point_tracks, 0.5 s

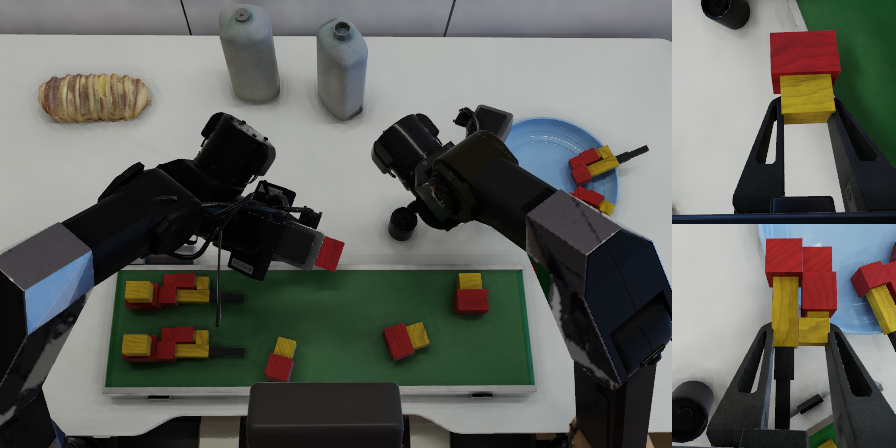R 189 -42 852, 41 -10 91, 87 35 -35, 31. L -42 25 806, 60 24 76, -35 94 -2, 28. Camera 865, 2 -35 -94
0: (460.0, 197.7, 0.744)
1: (463.8, 185.4, 0.861)
2: (501.2, 198.7, 0.843)
10: (231.0, 219.7, 0.715)
11: (294.7, 262.3, 0.806)
12: (308.5, 225.8, 0.807)

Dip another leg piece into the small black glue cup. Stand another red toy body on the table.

0: (457.1, 216.3, 0.728)
1: (463.0, 197.7, 0.842)
2: (478.9, 197.2, 0.836)
10: (245.0, 190.9, 0.714)
11: (292.1, 225.1, 0.820)
12: (301.7, 212.4, 0.819)
